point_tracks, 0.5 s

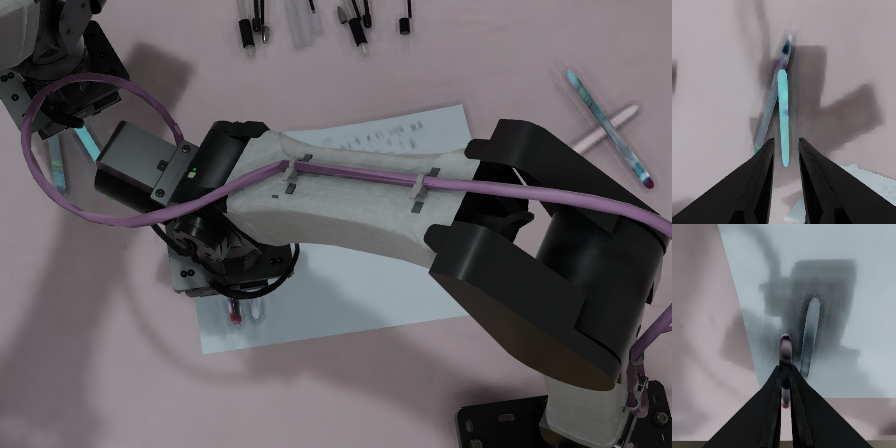R -100 45 842, -11 30 95, 98 -13 15, 7. L -246 -106 846, -14 22 97, 84 -49 23, 24. Camera 851, 12 -27 -95
0: (228.8, 234.4, 0.728)
1: (214.9, 273.9, 0.840)
2: (244.1, 269.8, 0.844)
10: (52.6, 60.8, 0.730)
11: (95.0, 100.4, 0.851)
12: (52.6, 121.8, 0.841)

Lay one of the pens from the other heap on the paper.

0: (226.2, 231.6, 0.728)
1: (216.6, 267.7, 0.841)
2: (237.9, 264.7, 0.844)
10: (57.0, 66.8, 0.742)
11: (95.4, 107.5, 0.862)
12: (54.7, 128.2, 0.852)
